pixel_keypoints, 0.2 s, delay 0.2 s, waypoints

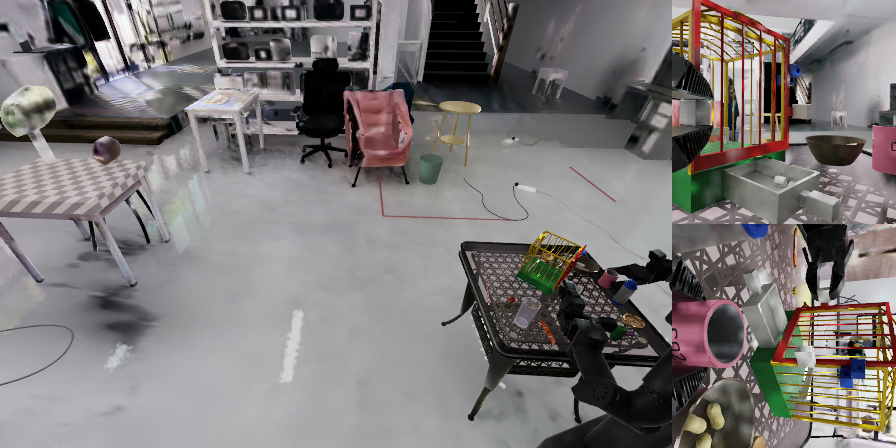R 1213 249 1382, -97 22 12, -3 -58 81, 50. L 944 251 1276, 35 -55 76, 0 81 59, 22. Camera 1055, 0 -81 -59

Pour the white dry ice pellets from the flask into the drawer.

R798576504771588516766581492 L734623500726593495729588505
